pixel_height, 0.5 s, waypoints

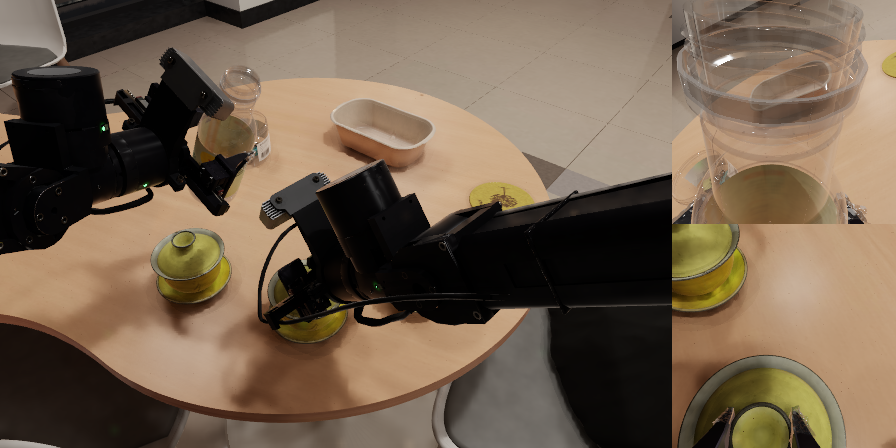R -42 423 381, -49 65 57, 75 -1 66, 28. L -131 301 481, 56 27 78, 66 42 -62, 64. Camera 510, -1 67 74, 100 2 0

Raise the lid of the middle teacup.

R308276085500500500524 L225137209500500499459
